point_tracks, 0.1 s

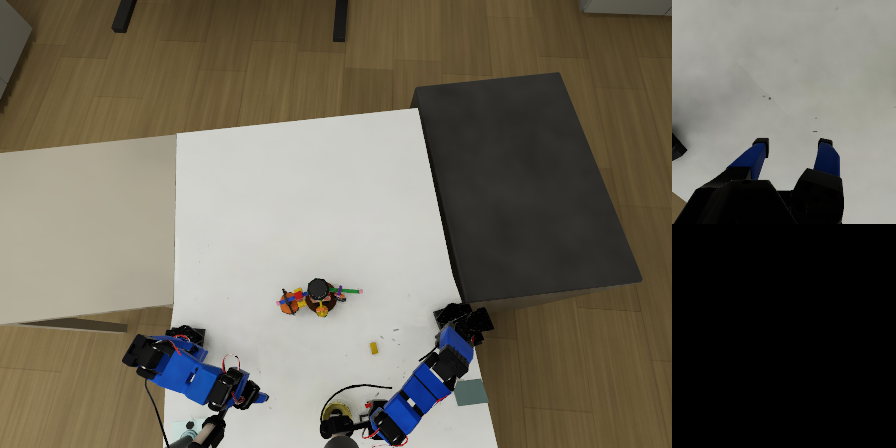R 84 408 746, -3 36 93, 1 -93 36, 27. L -175 336 734, 5 35 94, 86 47 -22, 45. Camera 894, -1 -33 -94
0: (385.4, 429.9, 0.634)
1: (376.5, 433.1, 0.737)
2: (375.8, 407.4, 0.754)
10: (231.9, 393.6, 0.622)
11: (263.5, 397.1, 0.727)
12: (237.9, 379.2, 0.741)

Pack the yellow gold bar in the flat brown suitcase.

0: (380.1, 419.5, 0.638)
1: (370.4, 423.8, 0.741)
2: (372.7, 398.9, 0.758)
10: (231.9, 393.5, 0.622)
11: (263.7, 397.1, 0.727)
12: (237.8, 379.1, 0.741)
